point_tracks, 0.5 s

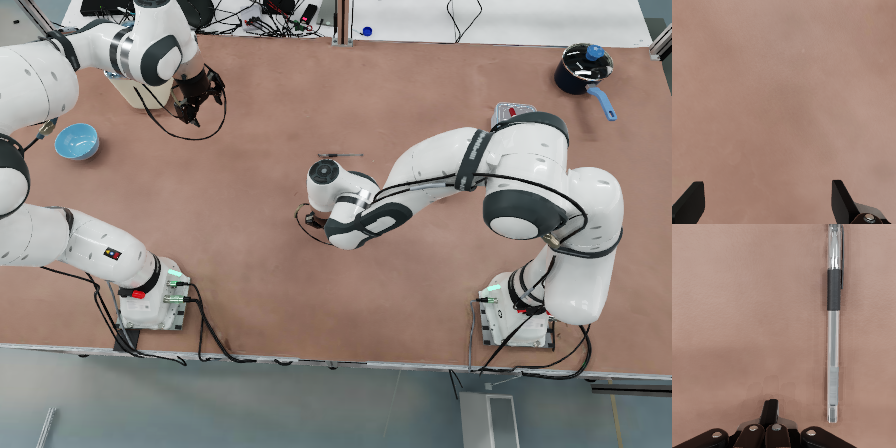R -26 15 1187, 1 38 93, 100 2 -2, 0. L -356 -306 1070, 0 38 93, 58 -76 31, 89. Camera 1133, 0 -38 -93
0: (326.2, 213.3, 1.076)
1: (324.3, 228.9, 1.187)
2: (330.8, 229.1, 1.187)
10: (194.1, 84.1, 0.959)
11: (221.9, 102.1, 1.087)
12: (195.4, 128.0, 1.054)

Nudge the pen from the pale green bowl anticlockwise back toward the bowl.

0: (328.8, 213.1, 1.073)
1: (326.5, 228.8, 1.184)
2: (332.9, 229.0, 1.184)
10: (194.2, 84.2, 0.959)
11: (221.9, 102.1, 1.087)
12: (195.5, 128.0, 1.054)
